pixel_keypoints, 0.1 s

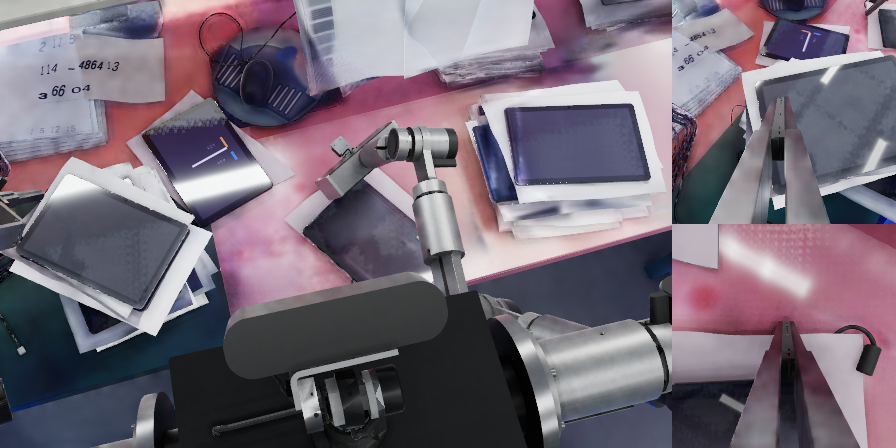R 5 -103 1367, -29 6 95, 72 -64 26, 0. L -476 -45 1122, 39 -17 91, 80 55 -24, 0. Camera 1231, 0 -40 -92

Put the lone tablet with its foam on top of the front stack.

R523409500500428500507418500 L142474500
